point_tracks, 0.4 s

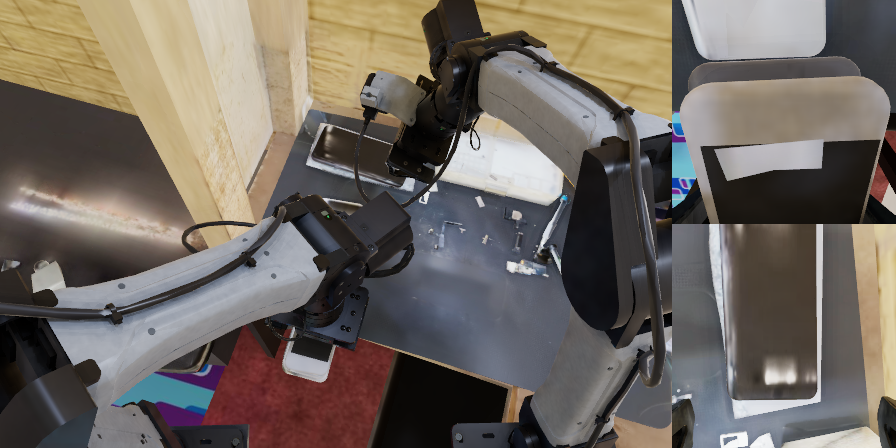R 102 -118 740, -28 18 94, 36 -89 28, 93. L -24 126 643, -4 45 89, 96 27 -9, 60. Camera 703, 0 -42 -91
0: (446.6, 110.8, 0.627)
1: (393.6, 176.5, 0.725)
2: (418.3, 110.4, 0.756)
10: (318.5, 293.2, 0.535)
11: (347.6, 333.3, 0.639)
12: (287.0, 314.8, 0.646)

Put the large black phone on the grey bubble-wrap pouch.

0: (496.9, 118.1, 0.596)
1: (434.0, 186.8, 0.692)
2: (456.8, 116.5, 0.725)
10: (326.4, 243.5, 0.559)
11: (341.8, 283.1, 0.666)
12: (312.8, 275.3, 0.670)
